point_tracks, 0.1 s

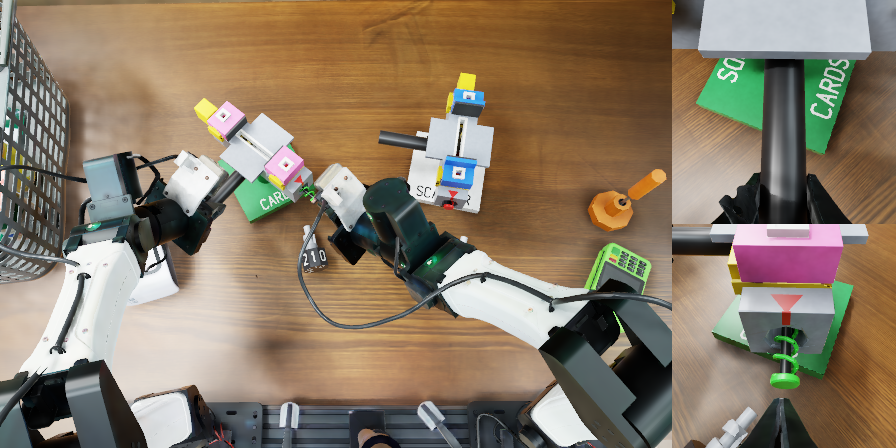R -14 -24 856, -64 -32 70, 62 -75 23, 1. L -188 -30 864, 43 -25 87, 77 61 -20, 20. Camera 906, -1 -30 -95
0: (381.8, 234.1, 0.772)
1: (322.2, 213.0, 0.854)
2: (330.8, 202.7, 0.859)
10: (157.3, 223.9, 0.759)
11: (222.2, 212.3, 0.860)
12: (203.1, 196.5, 0.868)

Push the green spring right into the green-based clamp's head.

0: (370.5, 225.0, 0.777)
1: (312.3, 205.5, 0.859)
2: (321.3, 194.9, 0.864)
10: (157.1, 223.9, 0.760)
11: (220.5, 210.9, 0.860)
12: (204.6, 197.7, 0.867)
